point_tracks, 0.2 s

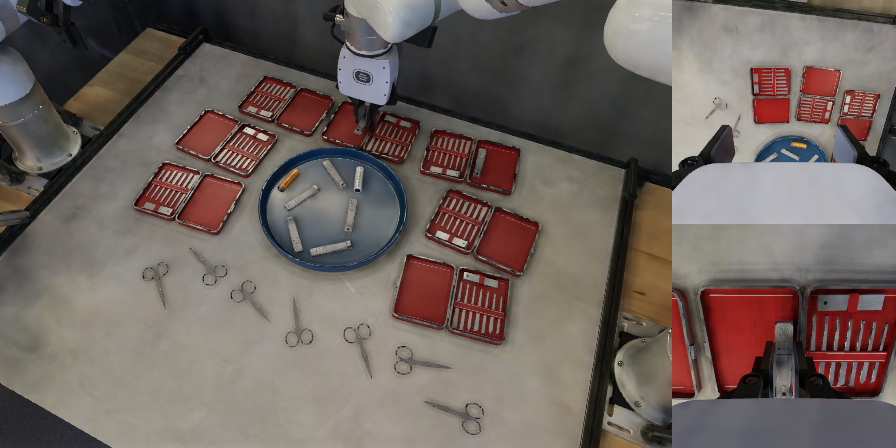R 55 -205 931, 1 55 84, 92 32 -22, 13. L -291 -248 606, -5 46 89, 34 -83 44, 89. Camera 703, -1 -55 -83
0: (368.4, 63.3, 0.831)
1: (357.2, 113.2, 0.935)
2: (373.3, 117.9, 0.928)
10: (54.9, -74.8, 0.500)
11: (123.3, -5.2, 0.631)
12: (74.4, 52.1, 0.582)

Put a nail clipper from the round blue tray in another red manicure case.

0: (368.1, 65.2, 0.834)
1: (359.8, 115.5, 0.937)
2: (369.7, 118.5, 0.932)
